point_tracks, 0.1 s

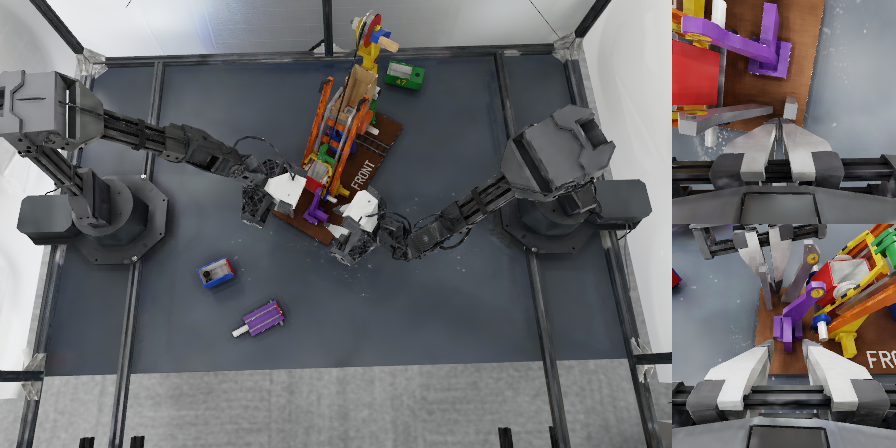R -4 -9 966, -74 -28 62, 52 -82 25, 31. L -123 -44 1009, 36 36 86, -37 90 -22, 1. Camera 968, -1 -30 -95
0: (378.9, 236.1, 0.892)
1: (327.9, 229.6, 0.960)
2: (340.3, 210.0, 0.973)
10: (253.3, 180.5, 0.905)
11: (279.1, 208.4, 1.007)
12: (282.9, 200.0, 1.011)

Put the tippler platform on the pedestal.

0: (378.2, 236.8, 0.895)
1: (327.4, 230.5, 0.962)
2: (340.0, 210.7, 0.976)
10: (253.4, 180.5, 0.905)
11: (279.1, 208.4, 1.007)
12: (282.9, 200.0, 1.011)
